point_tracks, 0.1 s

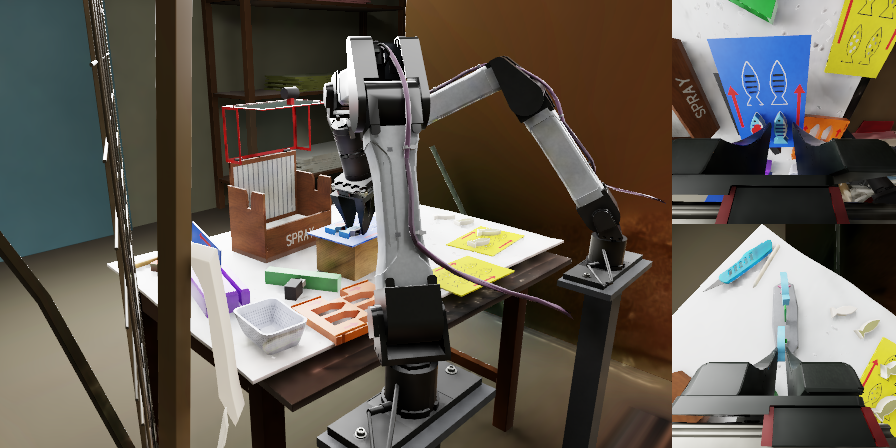R 131 -59 1341, 11 31 94, 99 4 -13, 11. L 42 0 1046, 24 82 52, 73 21 -65, 33. Camera 427, -1 -95 -31
0: (389.5, 180.3, 1.228)
1: (383.8, 199.3, 1.343)
2: (396.7, 199.7, 1.339)
10: (344.0, 168.5, 0.984)
11: (369.2, 226.9, 1.029)
12: (348.1, 221.1, 1.064)

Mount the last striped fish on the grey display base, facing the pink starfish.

0: (390.7, 175.3, 1.226)
1: (386.7, 194.5, 1.341)
2: (395.0, 195.0, 1.338)
10: (343.4, 167.3, 0.985)
11: (368.4, 225.4, 1.032)
12: (347.9, 219.6, 1.066)
